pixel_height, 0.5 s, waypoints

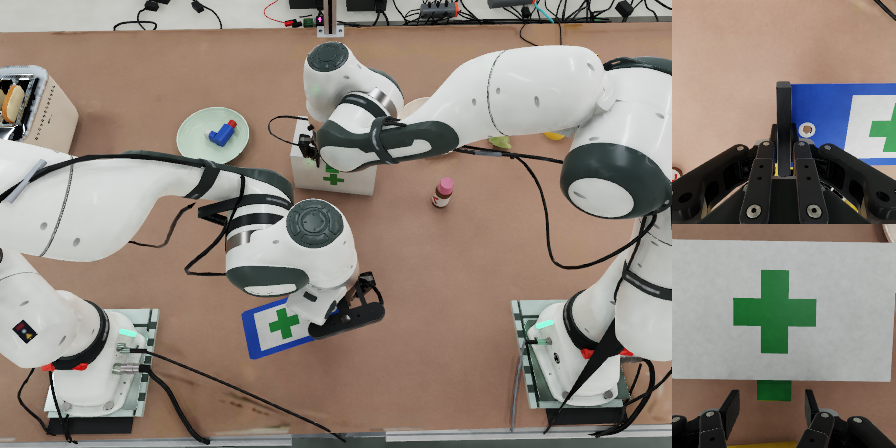R -12 910 601, 1 100 7, 99 0 -12, 60. L 12 867 258, 11 99 1, -95 11 -28, 14. Camera 1070, 0 90 44, 100 0 0

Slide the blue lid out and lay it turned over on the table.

R332165160499499500501 L350326142502534507486
